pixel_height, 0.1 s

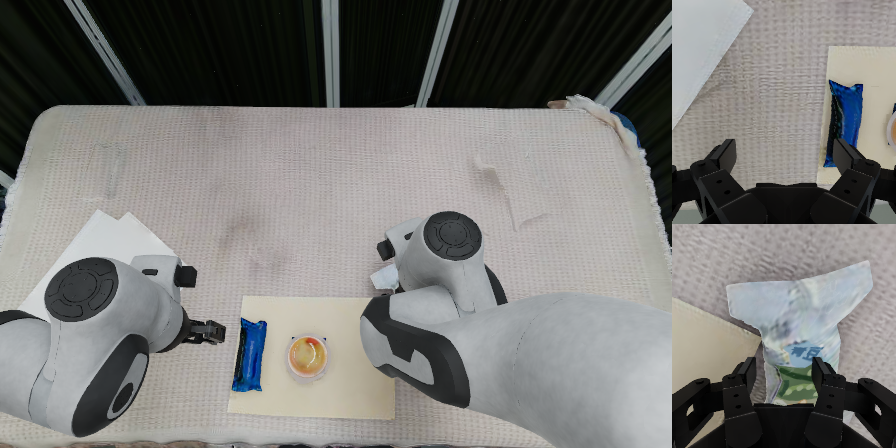R 138 824 193, 0 100 0, 91 0 42, 50. L -250 759 109, 1 100 0, 100 -1 -2, 85. Camera 870, 0 92 38, 100 0 0

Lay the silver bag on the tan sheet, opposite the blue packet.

R398320040500513501499 L155338135500501501501
